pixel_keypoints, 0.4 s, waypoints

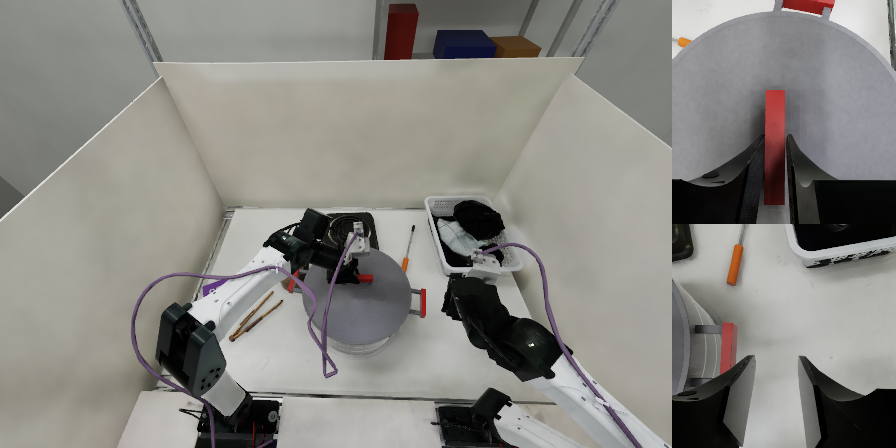R 299 179 677, 18 -29 94, 98 14 -14, 35. L 56 140 722, 86 35 37, -1 74 -67, 15. Camera 873, -2 -65 -76

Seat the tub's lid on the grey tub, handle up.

R632653500609603499628609501 L481560503521584511521574497
